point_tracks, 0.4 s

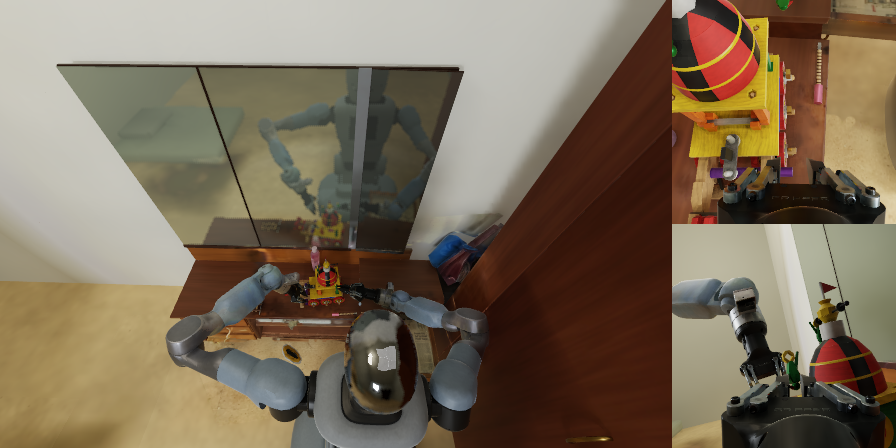R 14 297 1248, -98 -22 -3, 11 -59 80, 13. L -144 363 1294, 42 51 75, 8 80 -59, 29. Camera 1340, 0 -66 -75
0: (364.1, 292.9, 1.251)
1: (338.7, 290.3, 1.234)
2: (339.4, 284.8, 1.261)
10: (293.0, 290.8, 1.204)
11: (306.4, 303.8, 1.279)
12: (306.3, 294.1, 1.308)

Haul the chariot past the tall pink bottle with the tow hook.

0: (364.7, 283.3, 1.258)
1: (341.5, 273.3, 1.247)
2: (342.6, 270.3, 1.263)
10: (312.2, 300.8, 1.223)
11: (324.8, 313.2, 1.296)
12: (324.6, 303.6, 1.325)
